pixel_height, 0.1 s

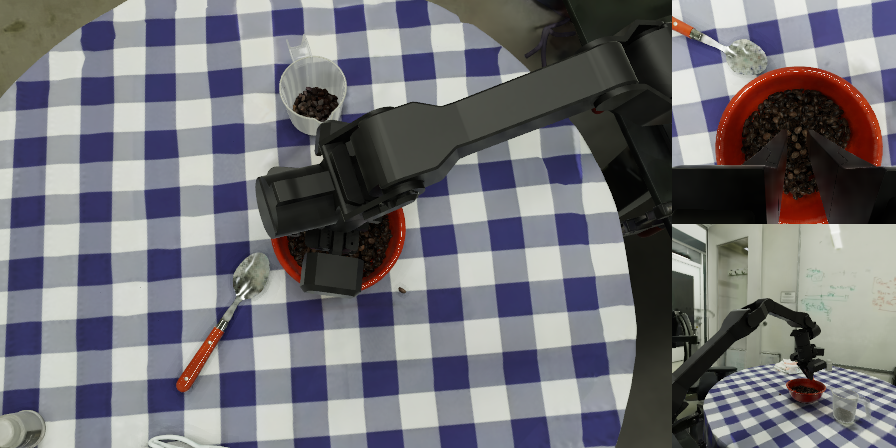R -18 814 197, -28 96 2, 9 1 100, 16. Camera 903, 0 97 23, 100 0 0

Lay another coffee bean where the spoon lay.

R313226066500500499499
